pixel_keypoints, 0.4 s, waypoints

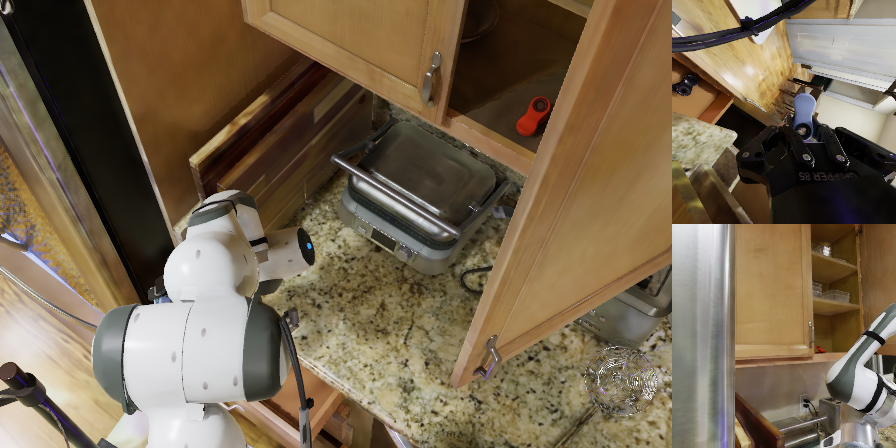R -336 137 1412, -84 29 46, -53 -22 -82, 33. Camera 1480, 0 -53 -85

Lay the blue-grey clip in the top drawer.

R389613520363666512354661537
